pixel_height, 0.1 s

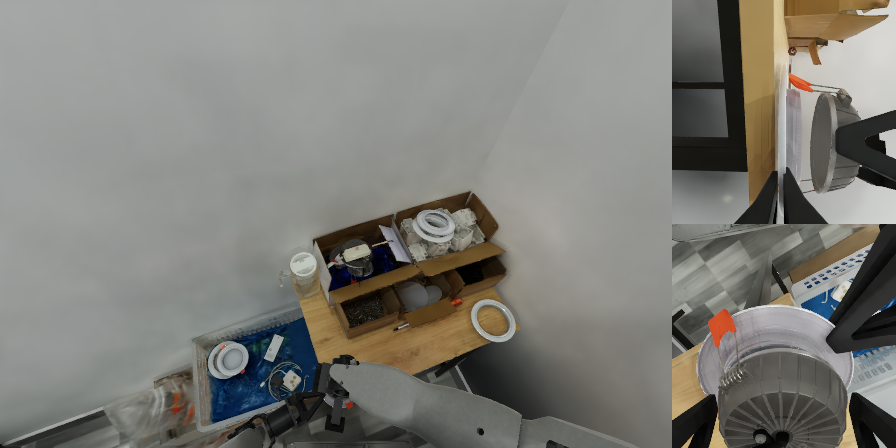R 11 953 143, -4 100 7, -98 -5 17, 82. L -36 994 120, 87 4 49, 4 -100 2, 4. Base. Camera 998, 0 83 56, 100 0 0

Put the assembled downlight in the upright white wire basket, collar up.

R341386037499500498478 L320396005499500500496
